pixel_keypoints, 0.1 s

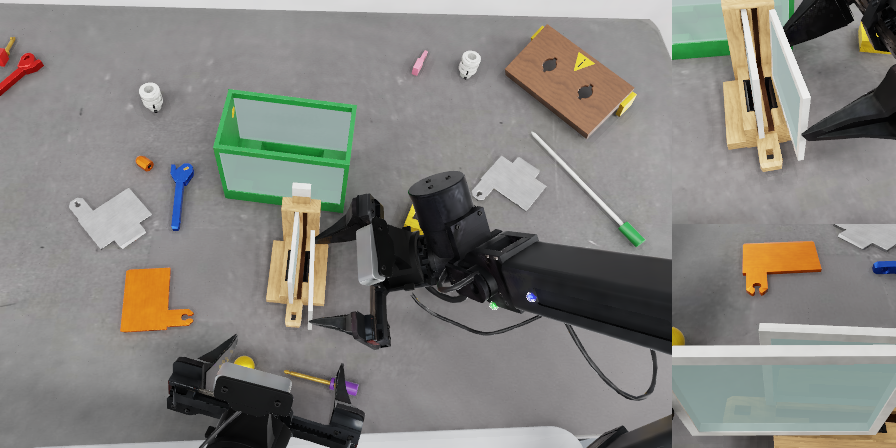R -18 68 671, -89 20 42, 1 -89 45, 100. L -53 143 580, 22 -51 83, 96 26 -10, 113. Camera 704, 5 -46 -89

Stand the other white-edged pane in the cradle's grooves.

R578559499485631514486540486 L409850500512731500388677500
